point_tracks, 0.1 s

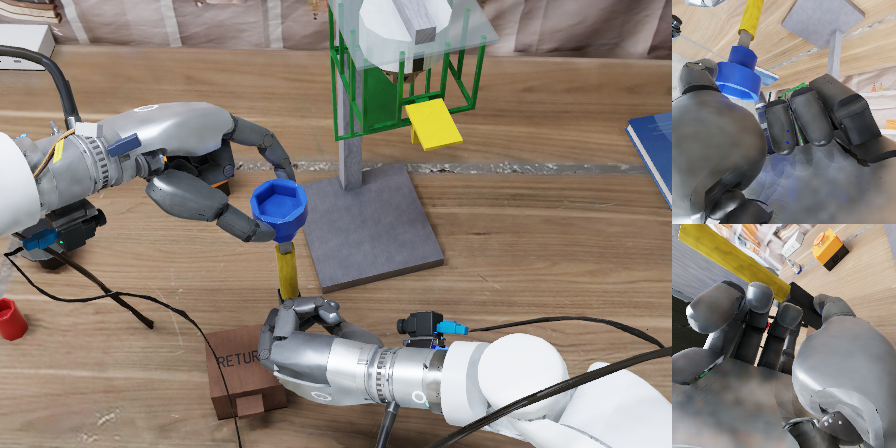R -46 93 851, -33 -61 73, 94 -25 22, 19, tips -45 -145 237, -46 -176 237, -11 -127 172, 11 -127 167, 23 -134 139. L -61 -14 713, 50 61 62, 23 -78 58, 47, tips -76 137 221, -77 198 222, -32 148 128, -13 150 125, 2 166 111. Camera 892, -2 -61 -80
0: (328.9, 395.5, 0.764)
1: (275.8, 315.5, 0.847)
2: (310.4, 305.6, 0.855)
3: (-0.045, -0.145, 0.237)
4: (-0.046, -0.176, 0.237)
5: (-0.011, -0.127, 0.172)
6: (0.011, -0.127, 0.167)
7: (0.023, -0.134, 0.139)
10: (186.3, 117.0, 0.639)
11: (278.6, 180.8, 0.732)
12: (257.9, 238.1, 0.693)
13: (-0.076, 0.137, 0.221)
14: (-0.077, 0.198, 0.222)
15: (-0.032, 0.148, 0.128)
16: (-0.013, 0.150, 0.125)
17: (0.002, 0.166, 0.111)

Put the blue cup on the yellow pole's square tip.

0: (328.8, 395.7, 0.764)
1: (284.3, 313.3, 0.849)
2: (302.0, 308.2, 0.853)
4: (-0.045, -0.176, 0.237)
10: (188.8, 123.6, 0.643)
11: (277.5, 194.7, 0.731)
12: (262.6, 235.6, 0.702)
